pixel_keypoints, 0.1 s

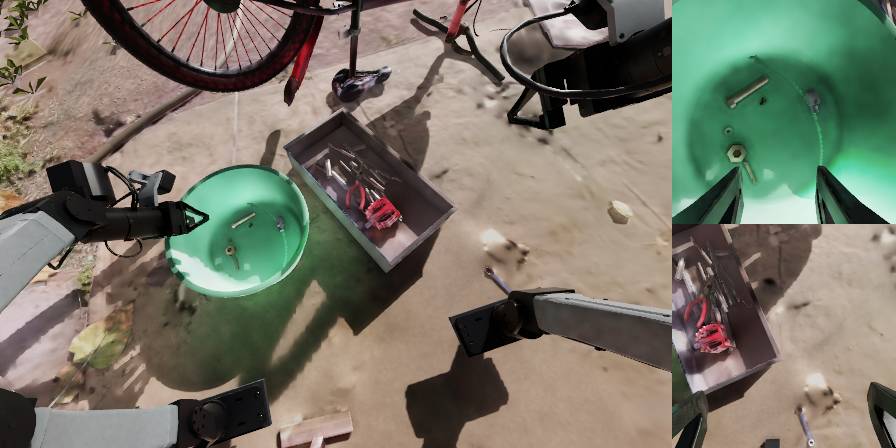R 292 -164 332, -8 -9 99, 95 -30 5, 98. L -320 -11 557, 40 -8 92, 91 -13 -40, 46. Camera 687, -7 -38 -92

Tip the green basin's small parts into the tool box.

R843238500 L283512514357498502338507512
